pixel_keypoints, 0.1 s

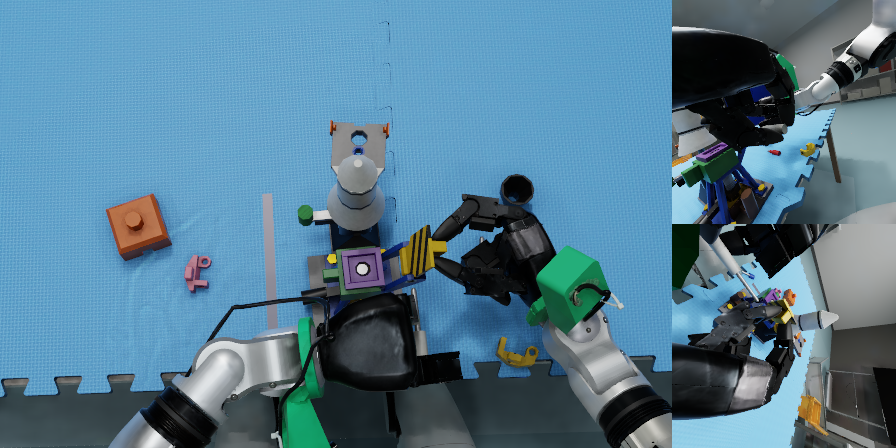R 94 25 911, -100 2 -5, -3 -98 19, 11, tips -2 73 132, -1 91 129, -43 38 56. L 84 136 911, 51 3 86, -86 -3 51, 14, tips 11 -76 131, 10 -93 131, -37 -38 67. Camera 1040, 0 -29 -96

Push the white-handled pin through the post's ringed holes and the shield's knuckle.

R717535500597554501595523499i500500500m500500500 L525723506575702502593704510t500501500i500500500
